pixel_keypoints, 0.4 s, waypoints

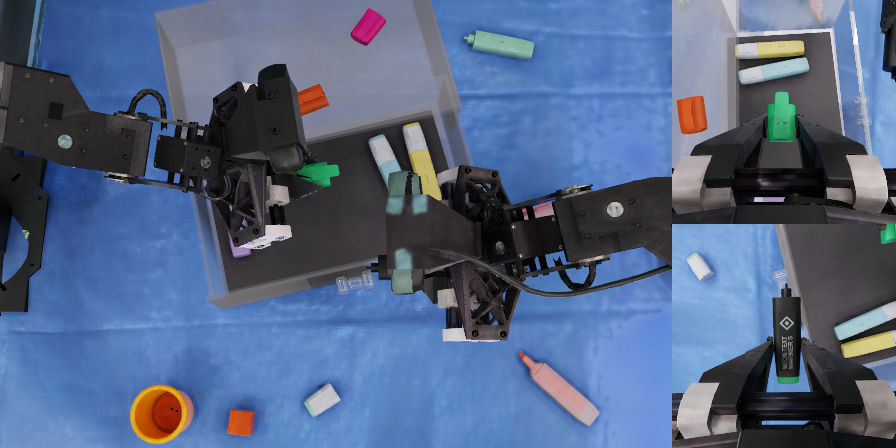R 87 42 655, -43 19 88, 0 -98 21, 24. L -28 -51 687, 68 5 73, 17 96 -23, 24. Camera 782, -3 -24 -97

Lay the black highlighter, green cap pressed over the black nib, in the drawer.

R657474501581528505580499498 L355441482457484481456455474
